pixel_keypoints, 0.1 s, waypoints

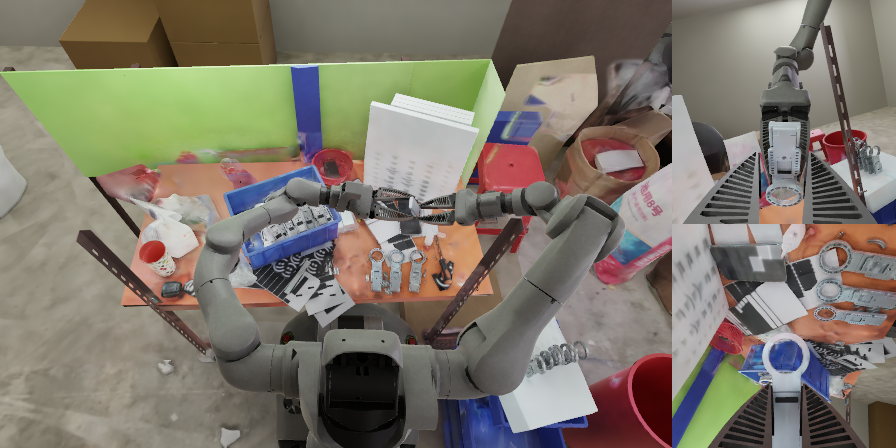R 264 -34 1217, -78 8 62, -15 94 -30, 31. L 218 -50 1192, 99 14 -3, -14 95 -29, 53. Camera 1246, 0 -54 -84

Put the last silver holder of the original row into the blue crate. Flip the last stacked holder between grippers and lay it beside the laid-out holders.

R624478500587479496586488504 L535469501573497502576459505
